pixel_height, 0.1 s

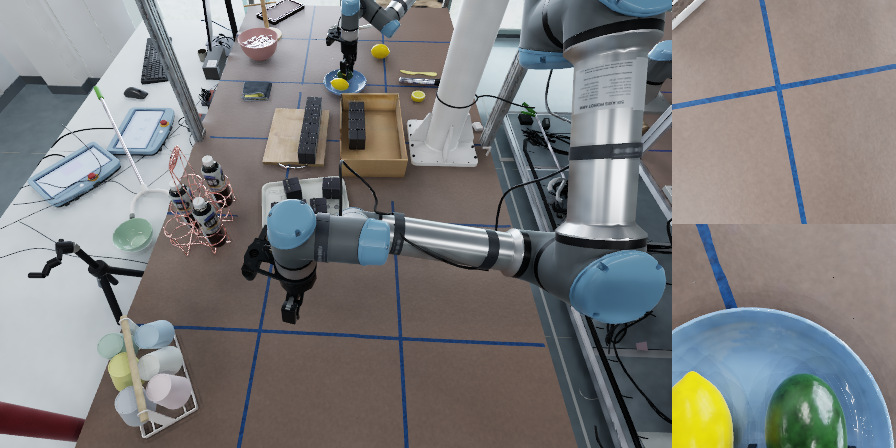R 54 965 1531, 0 100 0, 42 0 91, 62. L -83 753 322, -4 100 3, 24 -2 97, 88. Camera 1008, 0 82 57, 100 0 0

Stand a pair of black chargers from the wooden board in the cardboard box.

R347062109499506500501
